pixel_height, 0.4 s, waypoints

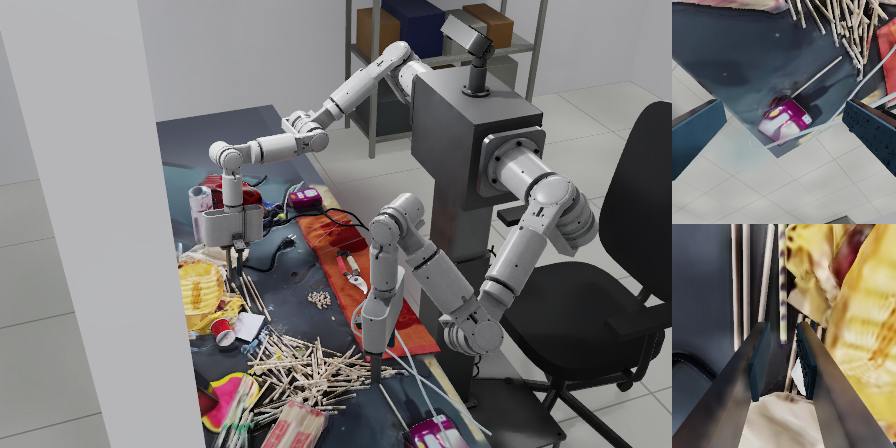R -277 1241 1579, -2 97 -24, -89 -13 -44, 20. L 95 1062 1069, 3 100 0, 32 -1 95, 94. Camera 1292, 0 56 83, 100 0 0

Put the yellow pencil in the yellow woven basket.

R235282022500500500496 L384359228
